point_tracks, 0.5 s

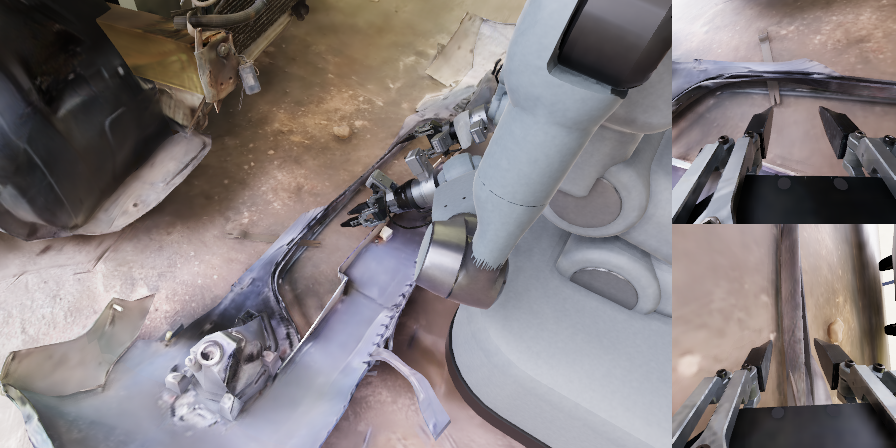R 189 -206 1375, -82 25 52, -48 -80 -37, 45. L 28 -13 1158, -78 27 56, 34 -56 75, 47. Camera 954, 0 -64 -76
0: (444.4, 135.1, 1.313)
1: (409.0, 159.8, 1.387)
2: (399.1, 139.9, 1.363)
10: (391.3, 203.2, 1.090)
11: (352.5, 210.7, 1.183)
12: (343.2, 226.7, 1.132)

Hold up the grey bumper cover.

0: (441.6, 135.7, 1.316)
1: (406.5, 160.2, 1.390)
2: (396.6, 140.7, 1.367)
10: (391.2, 203.1, 1.090)
11: (352.5, 210.6, 1.183)
12: (343.1, 226.8, 1.132)
